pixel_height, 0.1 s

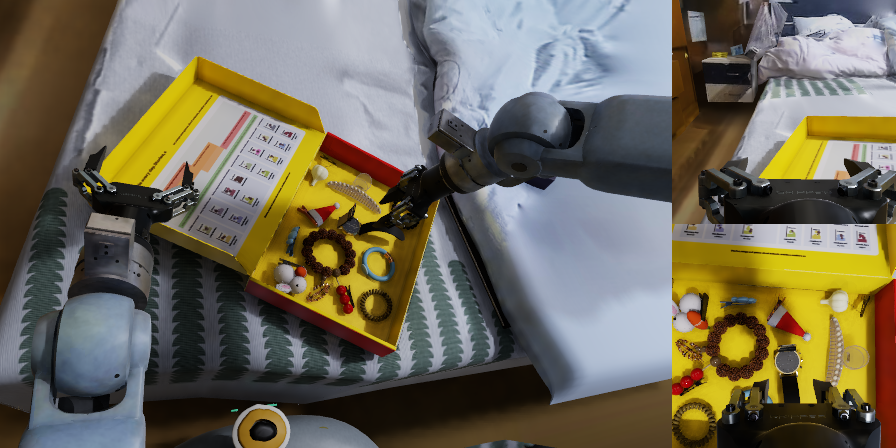R 314 620 374, -22 97 7, 29 -1 96, 49. L -68 572 370, -1 31 95, 100 1 1, 103. Camera 718, 31 84 45, 94 -35 0

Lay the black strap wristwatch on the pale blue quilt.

R369216075500495500499
